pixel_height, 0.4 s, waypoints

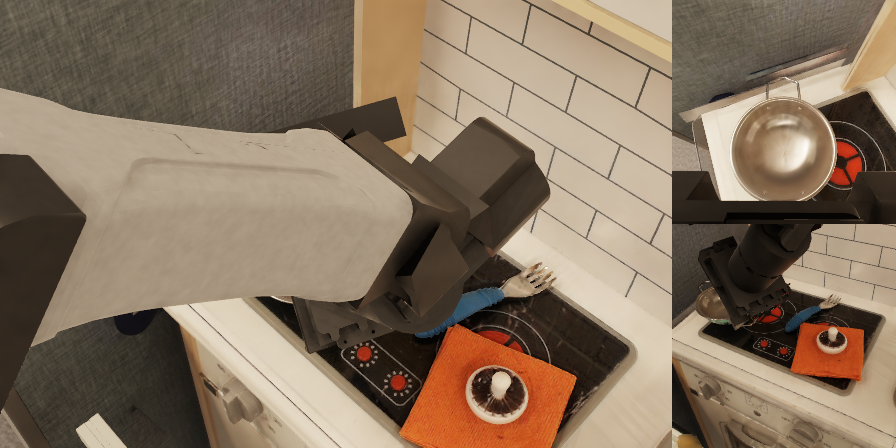R 1 536 350, -28 73 63, 92 2 39, 33. Camera 597, 0 78 63, 100 0 0

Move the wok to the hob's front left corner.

R326341039501492500467
